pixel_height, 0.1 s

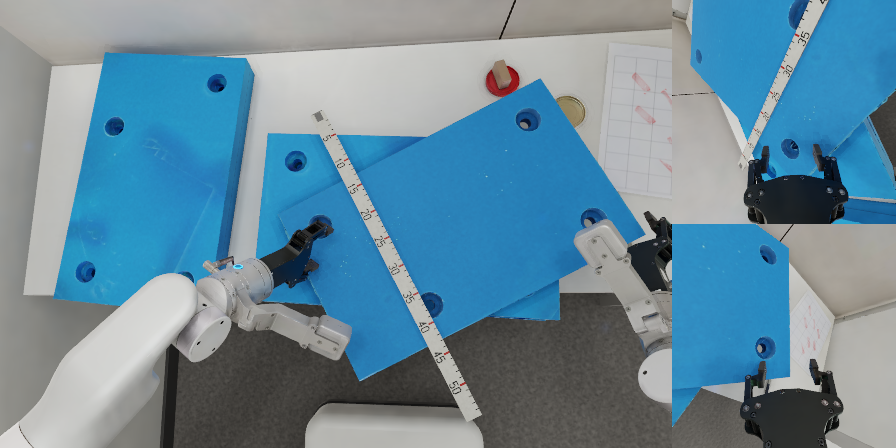R 341 706 115, 14 64 75, 68 -61 39, 62. L -107 712 102, 45 80 40, -40 58 -71, 62. Camera 894, -11 98 19, 99 11 0

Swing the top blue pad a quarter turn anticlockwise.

R625249183499509505499 L313233182506504500500
